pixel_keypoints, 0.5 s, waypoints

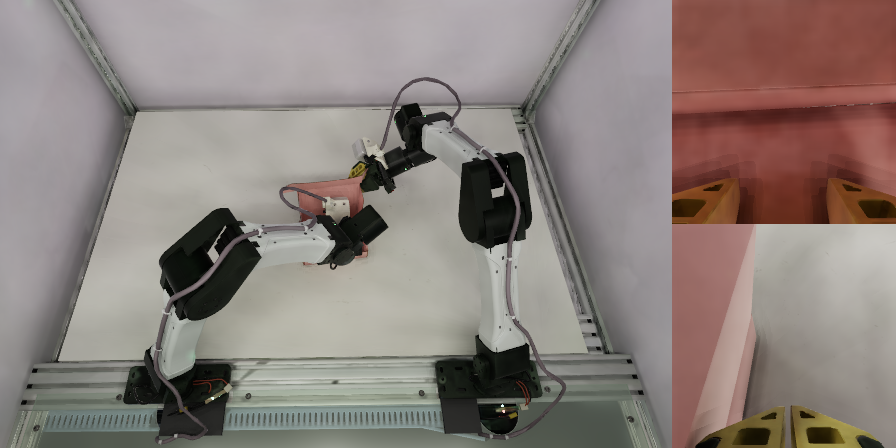R 37 -95 909, -87 38 30, -20 -85 49, 0. L 0 32 941, -5 -11 99, 100 -7 5, 37. Camera 852, 0 -49 -87

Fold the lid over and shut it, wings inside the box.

R564406502517445501515434502 L502539436509515444481520440
